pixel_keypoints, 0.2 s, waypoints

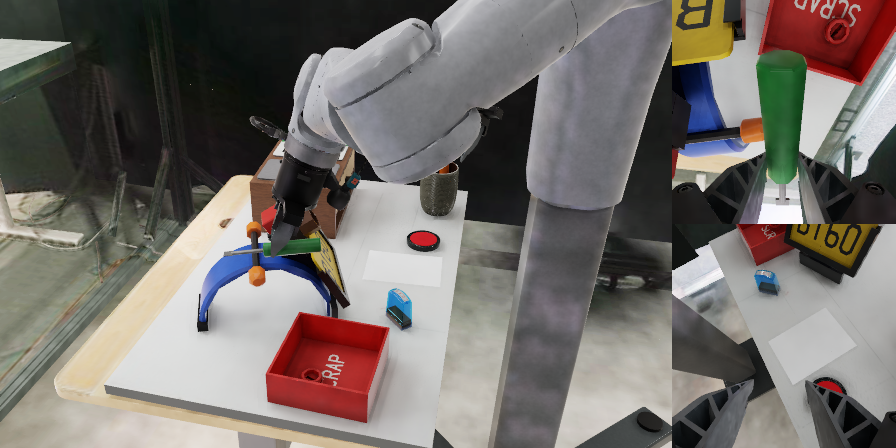R 219 -130 1167, -27 96 0, -74 -21 64, 36. L -97 34 926, -37 83 42, 3 46 -89, 20. Camera 680, 0 -87 -49

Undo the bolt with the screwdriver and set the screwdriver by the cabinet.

R631307485625396464601398479 L487384513461494525461484505
